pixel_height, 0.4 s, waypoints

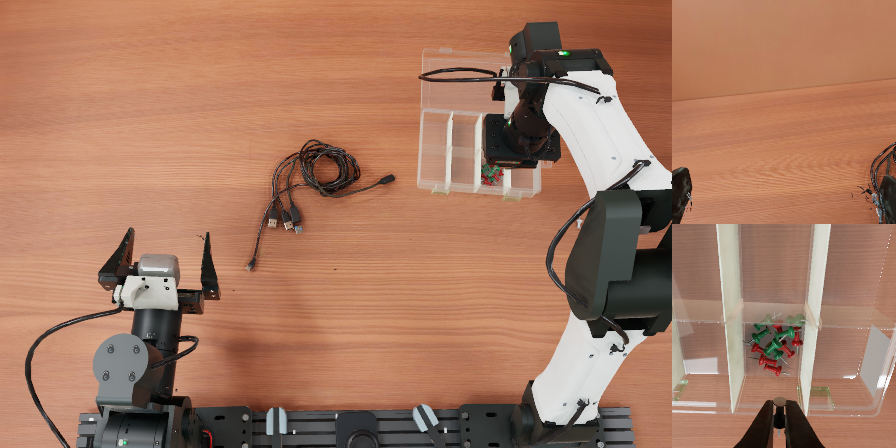R 251 805 349, 0 100 0, 100 0 -6, 7. L -224 708 199, 2 9 100, 99 13 -3, 93. Camera 881, -1 96 30, 100 1 0

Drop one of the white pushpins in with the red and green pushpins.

R497169042497504500510 L169240174
